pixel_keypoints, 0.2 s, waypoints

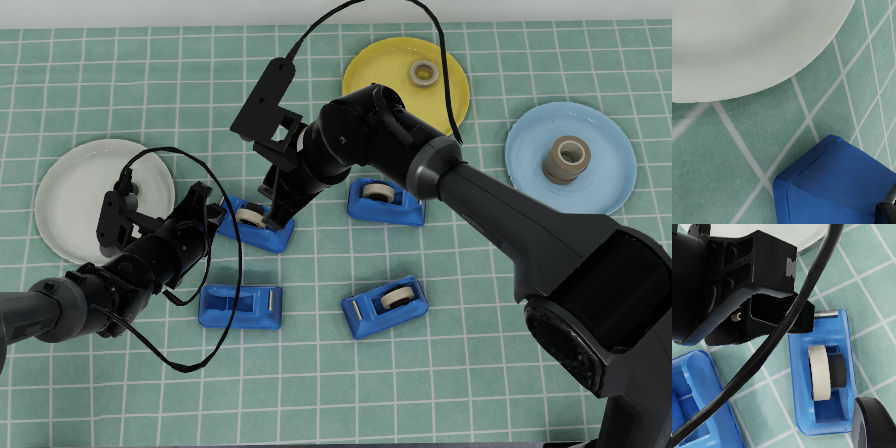R -72 -48 790, -50 15 85, 41 -83 39, 13. L -154 -13 858, 33 -40 85, 36 -78 -51, 0. Camera 858, 3 -35 -93

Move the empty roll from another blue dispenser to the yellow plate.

R485429512432489510445443513 L327545499381472498378491498
